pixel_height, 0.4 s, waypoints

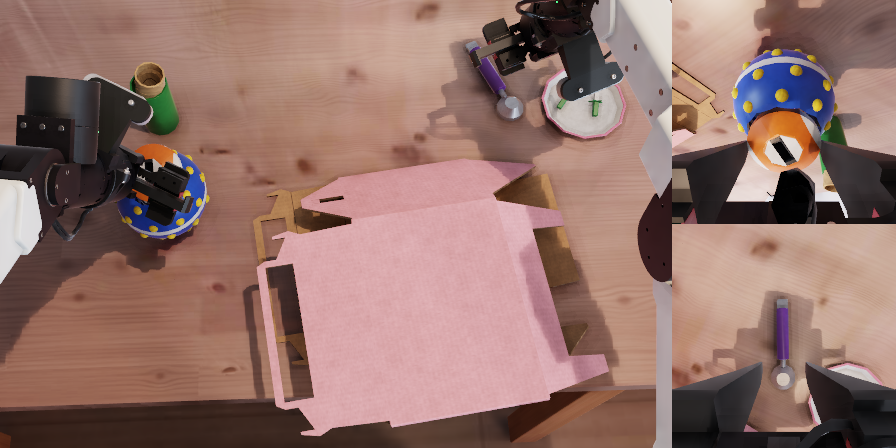R 214 789 556, -14 94 31, 91 0 41, 39. L -200 775 387, 24 85 46, -89 0 46, 64. Camera 885, 0 92 39, 100 0 0

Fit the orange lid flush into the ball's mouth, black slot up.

R515050096500500500501 L149170118488511516489
